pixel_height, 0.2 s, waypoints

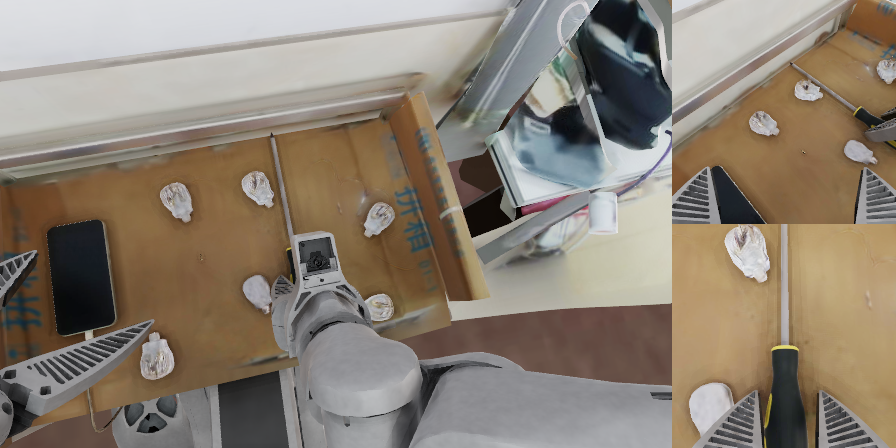R 37 571 47, -7 94 32, 98 0 20, 46. L -183 414 15, 30 79 53, 87 0 -50, 119. Camera 588, 15 96 23, 99 -15 0

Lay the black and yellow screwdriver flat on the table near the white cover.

R300277021501500500500 L086297174500500500500
